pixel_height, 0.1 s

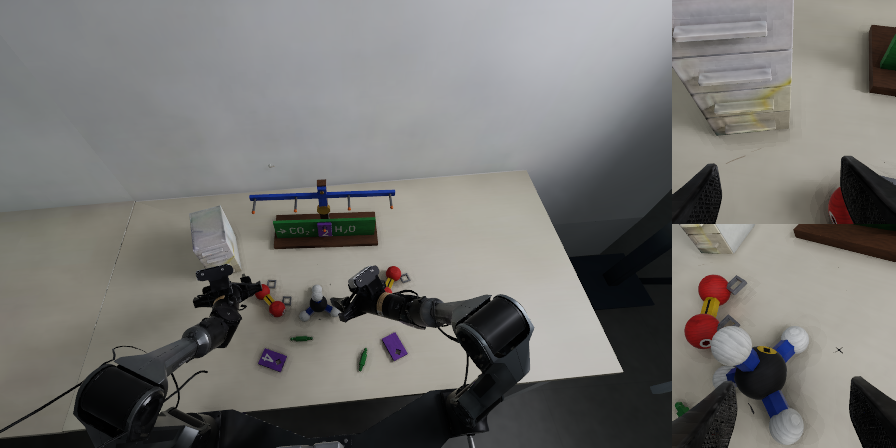R -5 889 377, -70 57 43, 66 31 68, 65. L -305 861 404, -22 63 75, 96 2 27, 68. Camera 983, -2 83 56, 100 3 0

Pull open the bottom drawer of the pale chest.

R336301073493492502498 L223289105497496500501
